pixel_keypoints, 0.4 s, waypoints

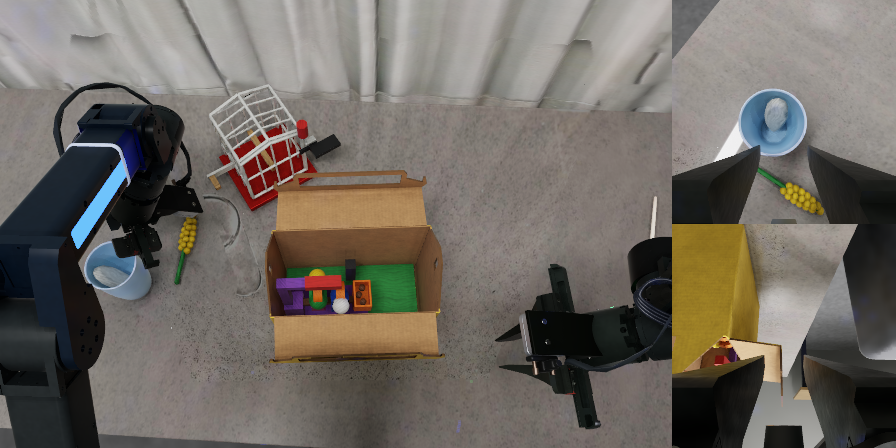R 203 151 618, -69 30 66, 3 92 -38, 29. L -320 22 778, -47 50 73, -43 -85 31, 42. Camera 873, -2 -39 -92

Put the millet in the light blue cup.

R777667500668660500675723500 L316429539304477543333519553
